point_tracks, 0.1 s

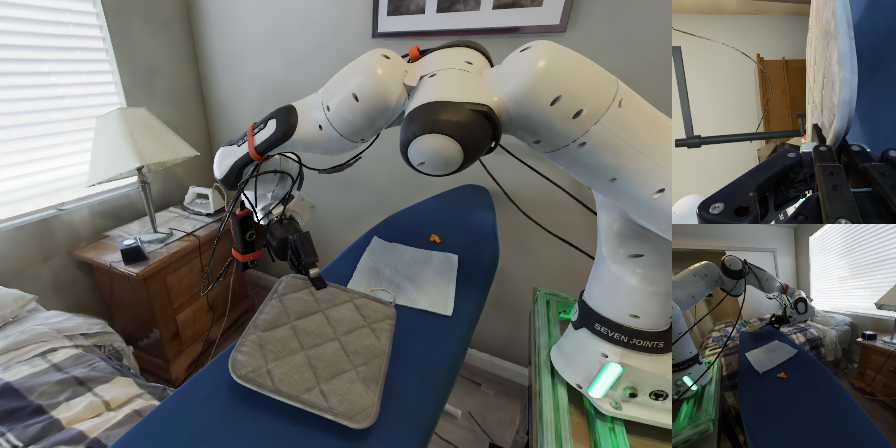R -30 108 586, 49 54 -68, -10 81 57, 6. Camera 434, -1 -90 -43
0: (291.3, 245.5, 0.668)
1: (319.3, 280.9, 0.578)
2: (318.2, 291.6, 0.593)

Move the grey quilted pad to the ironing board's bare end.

0: (290.7, 260.3, 0.668)
1: (314.7, 302.2, 0.579)
2: (313.9, 310.3, 0.593)
